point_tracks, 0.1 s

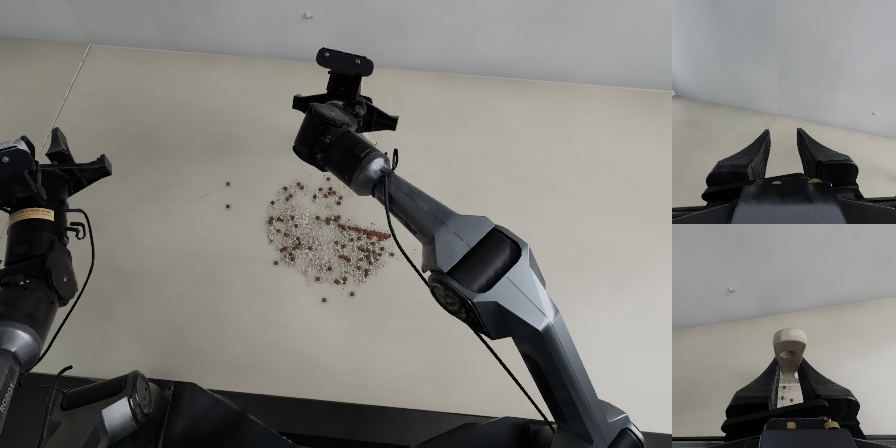R 30 -202 789, 22 -41 89, 96 25 -12, 23. L -384 -107 617, -30 -78 55, 95 -28 13, 35. Camera 790, 1 -43 -90
0: (338.5, 118.3, 0.682)
1: (341.3, 100.7, 0.791)
2: (366.2, 106.2, 0.786)
10: (38.6, 212.9, 0.551)
11: (64.6, 137.3, 0.620)
12: (21.0, 148.1, 0.613)

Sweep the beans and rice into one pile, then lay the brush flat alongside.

0: (328.2, 143.3, 0.667)
1: (337.8, 124.5, 0.776)
2: (349.6, 127.0, 0.774)
10: (38.6, 212.9, 0.551)
11: (64.6, 137.2, 0.620)
12: (20.9, 148.1, 0.613)
